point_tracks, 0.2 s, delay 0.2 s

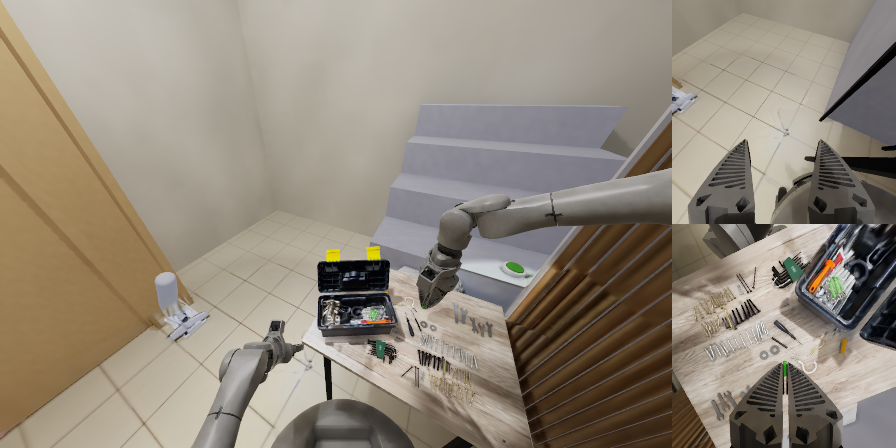R 303 271 654, 0 84 54, -63 -42 65, 5. L -200 498 788, 1 46 89, 100 -1 -1, 119. Base. Camera 653, 0 -84 -54
0: (435.5, 279.9, 0.589)
1: (429.0, 306.6, 0.646)
2: (422.2, 301.6, 0.662)
10: (278.8, 349.9, 0.682)
11: (304.0, 346.3, 0.788)
12: (270.0, 346.3, 0.789)
base: (0.000, 0.000, 0.000)

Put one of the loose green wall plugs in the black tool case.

0: (418.8, 273.3, 0.568)
1: (413.0, 300.7, 0.628)
2: (407.1, 297.2, 0.639)
10: (278.8, 349.8, 0.682)
11: (304.1, 346.2, 0.788)
12: (269.9, 346.2, 0.789)
